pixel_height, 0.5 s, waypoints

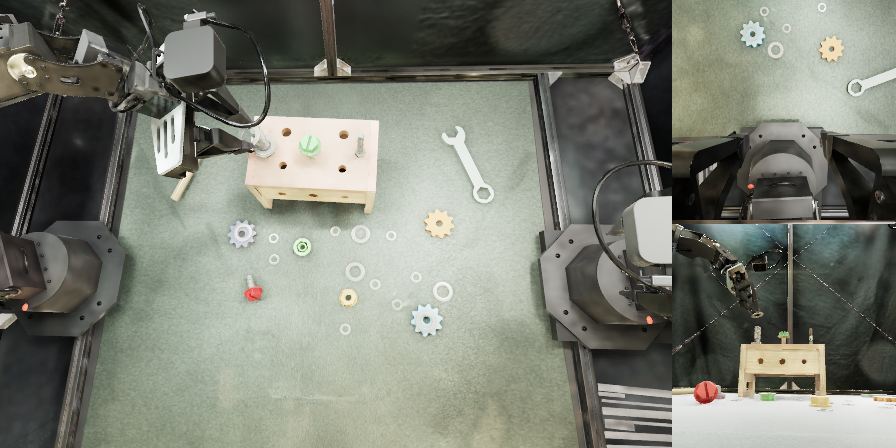R 291 386 54, -20 98 1, 2 -1 100, 58. L -139 414 233, 62 78 10, -12 -4 99, 30. Camera 645, -4 97 25, 100 5 0

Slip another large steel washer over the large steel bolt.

R626262258500500500500 L245125216497500498489
